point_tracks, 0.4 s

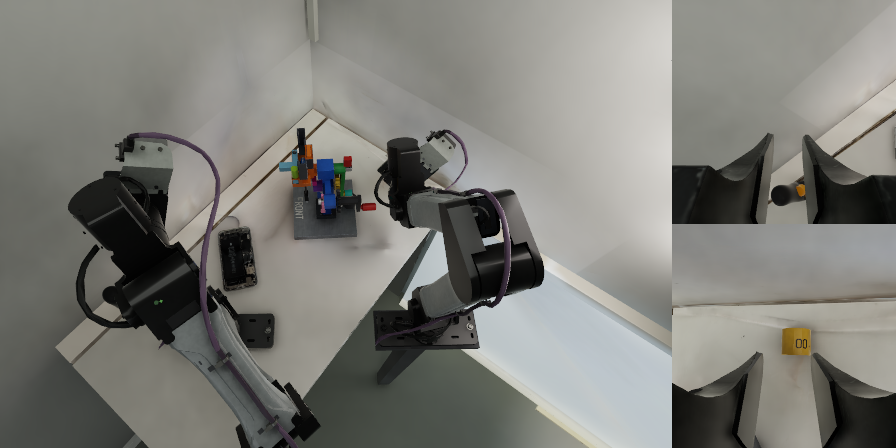R 148 -132 945, 22 -52 83, 75 63 19, 39. L -322 -30 617, -48 -56 67, 82 -2 57, 23. Camera 837, 1 -47 -88
0: (393.8, 190.6, 0.845)
1: (390.0, 159.4, 0.939)
2: (408.0, 176.0, 0.950)
10: (138.1, 252.1, 0.536)
11: (141.9, 204.7, 0.629)
12: (110.3, 204.5, 0.604)

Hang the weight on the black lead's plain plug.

0: (393.8, 190.6, 0.845)
1: (389.8, 159.3, 0.939)
2: (408.1, 176.1, 0.950)
10: (133.2, 249.4, 0.537)
11: (130.2, 202.0, 0.626)
12: (98.0, 203.2, 0.599)
